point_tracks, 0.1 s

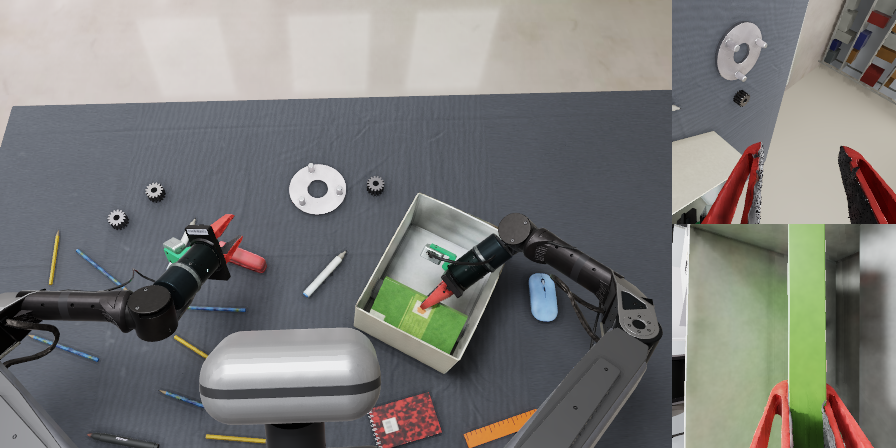R 184 161 1141, -72 62 31, 29 -13 95, 15. L -190 11 1029, 36 -54 76, -21 -84 -50, 38. Camera 1208, 0 -43 -90
0: (474.6, 268.6, 1.104)
1: (425.9, 306.2, 1.124)
2: (428.3, 301.5, 1.157)
10: (195.4, 269.3, 0.938)
11: (226.8, 216.3, 1.015)
12: (236.5, 243.1, 1.044)

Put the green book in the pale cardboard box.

0: (471.9, 271.7, 1.113)
1: (424.1, 307.6, 1.141)
2: (425.5, 304.9, 1.160)
10: (195.4, 269.3, 0.938)
11: (226.8, 216.0, 1.014)
12: (236.7, 243.3, 1.044)
